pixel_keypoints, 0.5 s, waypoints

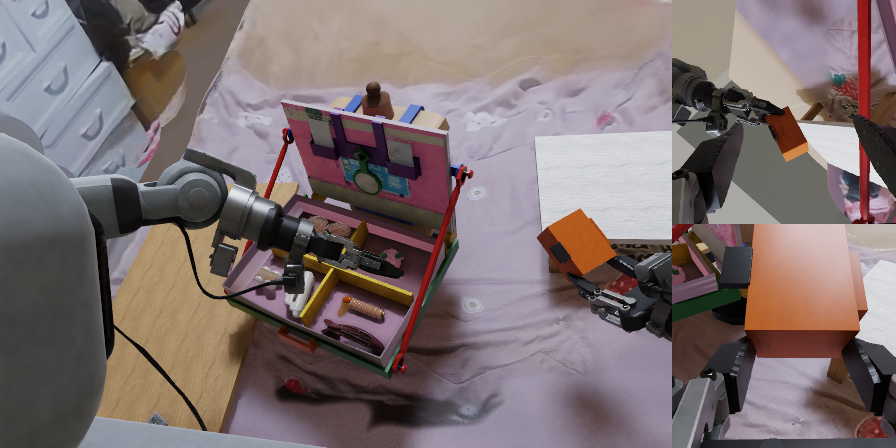R 351 61 715, -30 -34 89, 88 -47 12, 56. L 80 63 720, 94 32 6, -6 -3 100, 70. Camera 860, -22 -64 -74

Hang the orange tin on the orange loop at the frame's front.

R738674508653619490670594488 L473546464551584469568572462
